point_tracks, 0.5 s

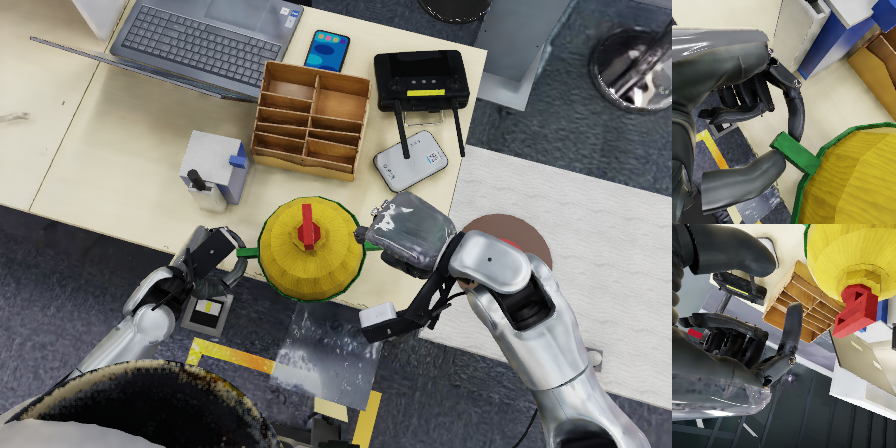R 56 33 770, -24 9 97, -83 -54 -15, 31, tips 67 128 80, 21 159 113, 8 114 53, -11 115 52, -33 111 53. L -164 51 942, 86 8 50, 7 96 -29, 13, tips 43 -116 87, 16 -133 112, -6 -101 57, -21 -103 55, -45 -99 55. Camera 1002, 0 -29 -96
0: (405.2, 242.5, 0.654)
1: (389.4, 256.7, 0.774)
2: (360.4, 237.8, 0.766)
3: (0.067, 0.128, 0.080)
4: (0.021, 0.159, 0.113)
5: (0.008, 0.114, 0.053)
6: (-0.011, 0.115, 0.052)
7: (-0.033, 0.111, 0.053)
10: (173.4, 248.9, 0.882)
11: (242.9, 262.1, 0.937)
12: (242.5, 243.8, 0.947)
13: (0.043, -0.116, 0.087)
14: (0.016, -0.133, 0.112)
15: (-0.006, -0.101, 0.057)
16: (-0.021, -0.103, 0.055)
17: (-0.045, -0.099, 0.055)

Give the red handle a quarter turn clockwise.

0: (332.5, 250.2, 0.649)
1: (334.2, 233.1, 0.771)
2: (300.4, 230.8, 0.761)
4: (0.021, 0.158, 0.113)
10: (173.4, 248.7, 0.882)
11: (242.8, 258.4, 0.939)
12: (242.5, 247.4, 0.945)
